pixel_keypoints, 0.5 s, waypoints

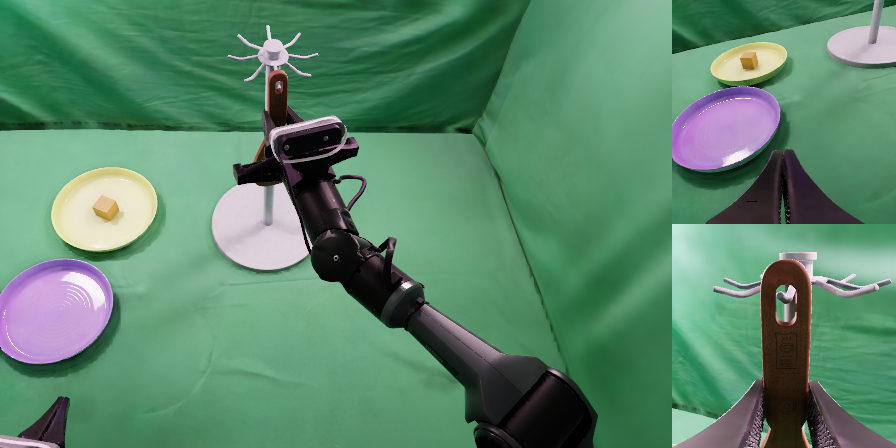R -76 -138 701, -38 -81 45, 91 -26 31, 25. L -361 244 686, 2 -63 78, 96 24 17, 0. Camera 878, 11 -52 -84

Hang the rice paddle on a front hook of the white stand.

R476454507415359498473341514 L179891499234781500218776500
